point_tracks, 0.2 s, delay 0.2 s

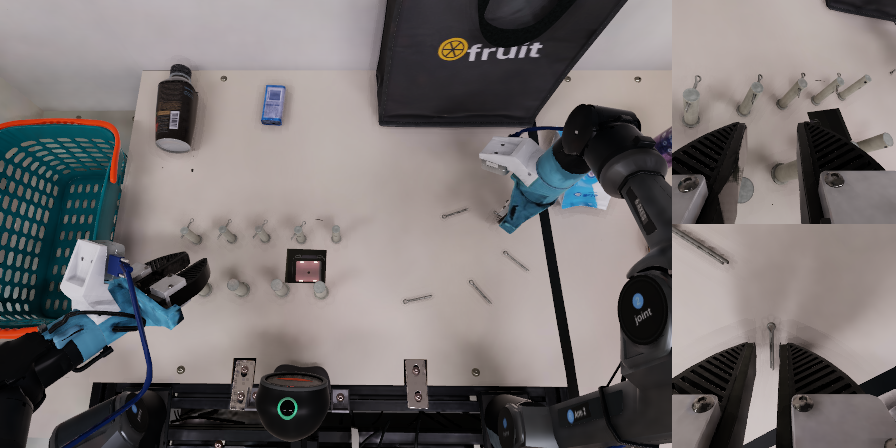R 302 -17 699, -5 37 93, 64 -70 32, 15. L -213 60 589, 52 -43 73, 85 18 -50, 32. Camera 691, -1 -29 -96
0: (545.3, 181.8, 0.588)
1: (503.4, 221.2, 0.694)
2: (513.5, 207.4, 0.705)
10: (115.7, 313.7, 0.501)
11: (203.4, 269.2, 0.576)
12: (179.6, 260.9, 0.602)

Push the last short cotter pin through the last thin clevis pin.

0: (539.0, 180.9, 0.597)
1: (497.8, 218.6, 0.704)
2: (508.4, 204.6, 0.715)
10: (115.8, 313.8, 0.501)
11: (203.7, 269.4, 0.576)
12: (179.6, 260.9, 0.602)
